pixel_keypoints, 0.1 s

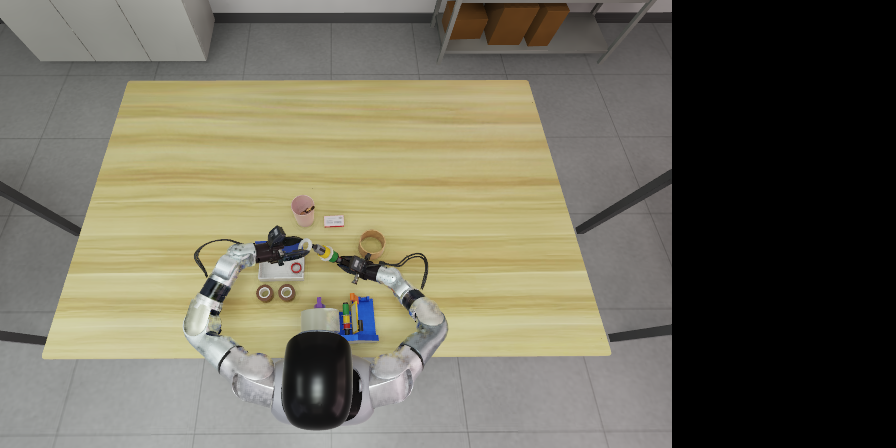R 19 117 1066, -83 -22 52, -36 91 -19, 20. L -92 61 948, 89 -13 44, -42 -62 66, 45. Camera 1101, 0 -40 -92

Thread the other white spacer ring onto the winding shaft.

R540573500507551498505560502 L428542500467521493474542498
